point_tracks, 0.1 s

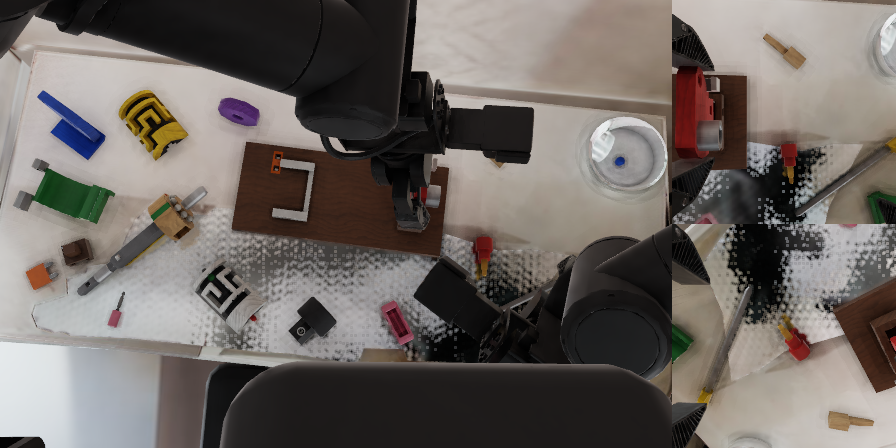R 239 88 782, 28 -14 95, 54 -80 -28, 101. L 103 -47 800, 26 24 93, -13 97 -21, 78. Camera 855, 0 -21 -98
0: (543.2, 329.6, 0.668)
1: (509.9, 338.4, 0.799)
2: (574.5, 258.8, 0.765)
10: (406.2, 149.9, 0.688)
11: (418.7, 224.3, 0.790)
12: (427.1, 145.5, 0.810)

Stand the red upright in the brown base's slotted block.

0: (543.2, 329.6, 0.668)
1: (510.0, 338.2, 0.799)
2: (574.3, 258.9, 0.765)
10: (406.1, 150.1, 0.689)
11: (420.4, 207.1, 0.795)
12: (425.2, 161.9, 0.807)
